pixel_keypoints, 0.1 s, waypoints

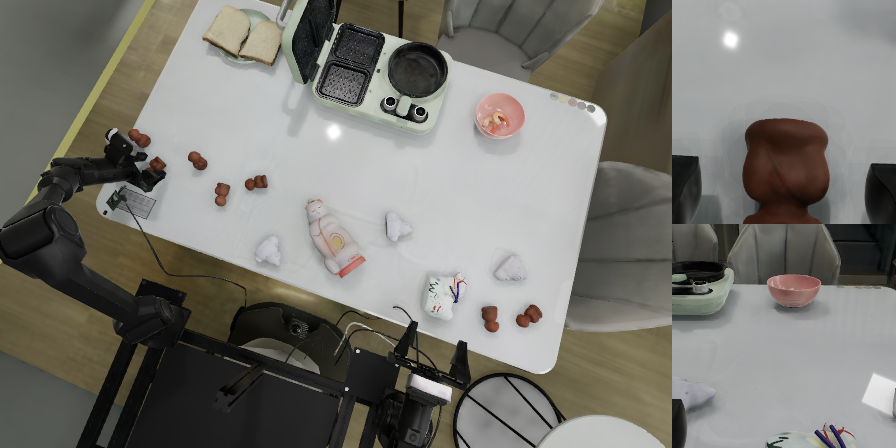R 203 228 730, 35 -89 30, 94 33 -11, 84. L -493 -154 966, 38 -24 89, 75 65 -14, 61. Camera 944, 0 -21 -98

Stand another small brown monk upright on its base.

L278422509321417513315410504
